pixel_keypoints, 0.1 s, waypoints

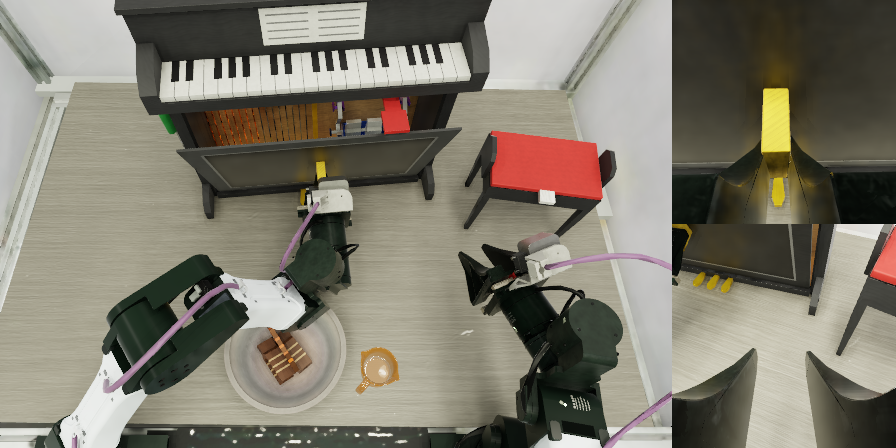R 208 46 699, -39 -78 49, 92 -34 18, 39. L -25 -77 804, -10 -95 30, 99 -9 6, 14. Camera 826, 2 -43 -90

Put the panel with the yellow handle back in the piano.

R712629488651526494690510490 L493521492491424504480425505
